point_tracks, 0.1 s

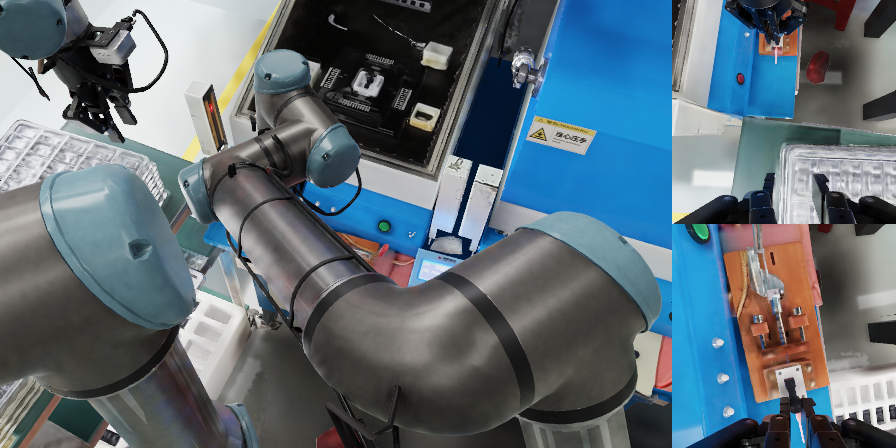R -88 -13 1038, -6 62 79, -50 66 -55, 13. L -325 -147 911, 16 59 79, -30 80 -53, 34. Camera 937, 0 -54 -84
0: (284.4, 169.0, 0.944)
1: (290.4, 210.6, 1.047)
2: (280.0, 223.0, 1.029)
10: (82.6, 63.7, 0.816)
11: (112.9, 139.8, 0.897)
12: (130.1, 114.6, 0.926)

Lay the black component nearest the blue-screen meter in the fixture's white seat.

0: (285.0, 177.9, 0.960)
1: (288.7, 220.7, 1.059)
2: (282.2, 228.2, 1.048)
10: (82.6, 63.8, 0.816)
11: (112.8, 139.8, 0.897)
12: (130.1, 114.7, 0.926)
